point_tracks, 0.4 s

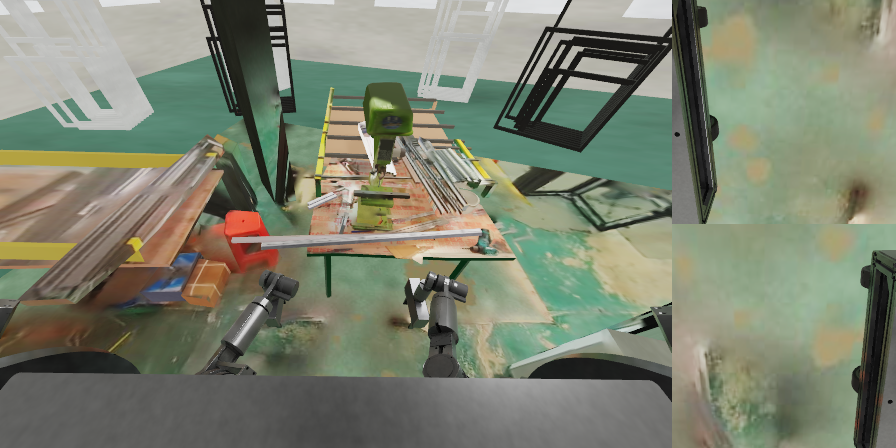R 311 388 981, -1 68 74, -1 74 -68, 96. L -235 384 978, -1 68 74, 1 -74 68, 96. Base. Camera 1094, 1 -68 -73
0: (415.9, 302.6, 0.892)
1: (405.8, 301.5, 1.020)
2: (411.3, 328.6, 0.941)
10: (276.1, 301.7, 0.890)
11: (283.5, 300.7, 1.017)
12: (278.7, 327.9, 0.939)
base: (0.000, 0.000, 0.000)

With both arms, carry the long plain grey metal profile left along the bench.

0: (415.9, 302.6, 0.892)
1: (405.8, 301.4, 1.020)
2: (411.3, 328.6, 0.941)
10: (276.1, 301.7, 0.890)
11: (283.5, 300.6, 1.017)
12: (278.7, 327.8, 0.939)
base: (0.017, 0.009, 0.002)
